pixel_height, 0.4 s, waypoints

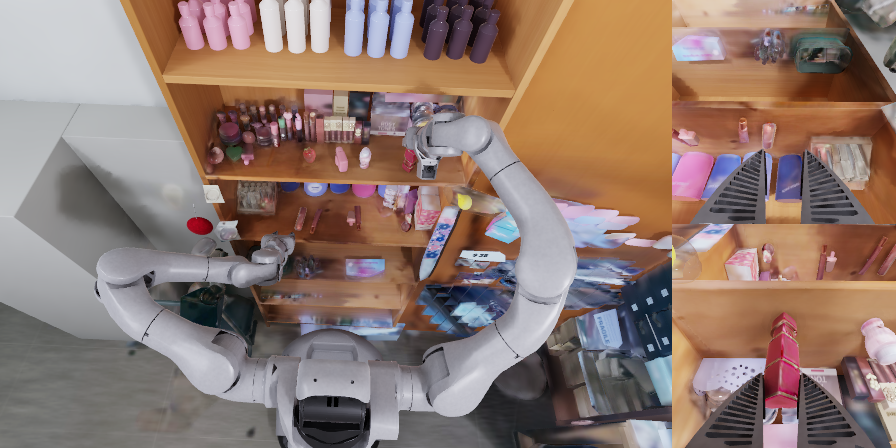R 245 800 766, 3 75 66, -100 1 3, 40. L -161 1147 653, 3 70 71, -100 0 4, 43. Camera 1270, 2 85 52, 100 -2 0

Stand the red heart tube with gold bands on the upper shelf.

R415144467500499500529 L284235123500500500501
